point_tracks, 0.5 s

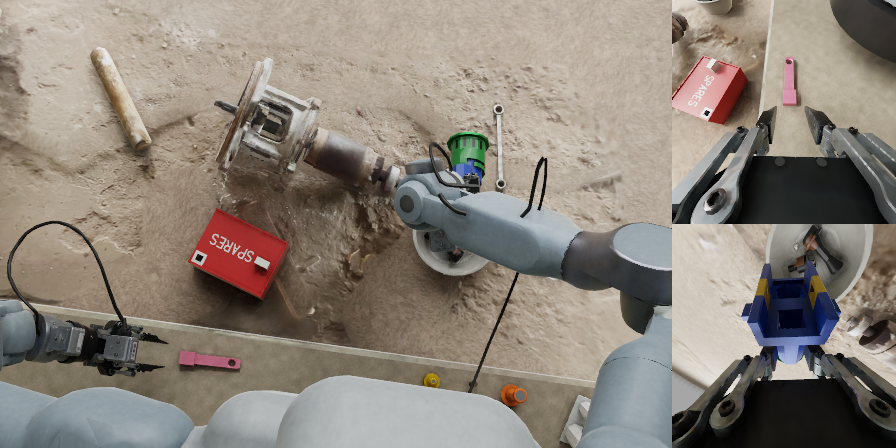R 234 -79 1424, 33 -15 93, -94 6 34, 34. L -312 233 1377, 65 23 72, -11 97 -21, 39. Camera 1551, 0 -21 -98
0: (450.4, 188.5, 1.312)
1: (477.3, 180.2, 1.415)
2: (448.2, 182.6, 1.434)
10: (102.4, 346.8, 1.291)
11: (158.3, 371.4, 1.371)
12: (163.5, 338.0, 1.384)

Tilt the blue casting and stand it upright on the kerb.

0: (441.1, 183.6, 1.293)
1: (470.3, 172.7, 1.391)
2: (459.9, 174.5, 1.401)
10: (102.4, 347.0, 1.291)
11: (158.3, 371.7, 1.371)
12: (163.6, 338.1, 1.384)
